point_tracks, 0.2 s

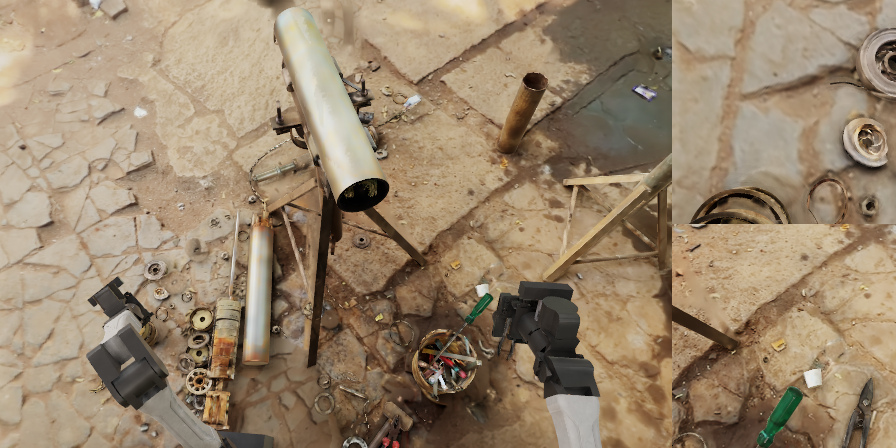R 391 211 989, 2 -35 94, 100 6 0, 73. L -559 280 1291, -34 4 94, 71 -64 29, 2. Camera 1387, 1 -46 -89
0: (533.2, 352.1, 0.877)
1: (491.0, 317.5, 0.989)
2: (532.9, 320.2, 0.989)
10: (140.2, 327.9, 1.178)
11: (146.3, 318.0, 1.294)
12: (139.7, 323.4, 1.287)

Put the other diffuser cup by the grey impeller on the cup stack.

0: (533.2, 352.0, 0.877)
1: (491.0, 317.6, 0.989)
2: (532.9, 320.2, 0.989)
10: (140.9, 327.7, 1.193)
11: (147.2, 318.7, 1.309)
12: (141.4, 323.4, 1.303)
